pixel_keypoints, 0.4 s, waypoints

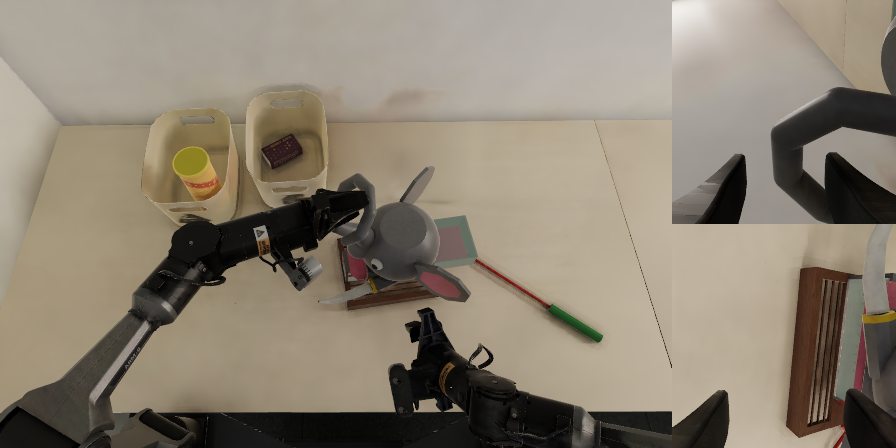R 137 206 740, -25 -9 96, -21 -97 -14, 60. L 26 -25 623, 91 -29 30, -22 28 93, 42. Camera 915, -1 -42 -91

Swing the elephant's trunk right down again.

R615724500584714501575645500 L458495521530475520543453515
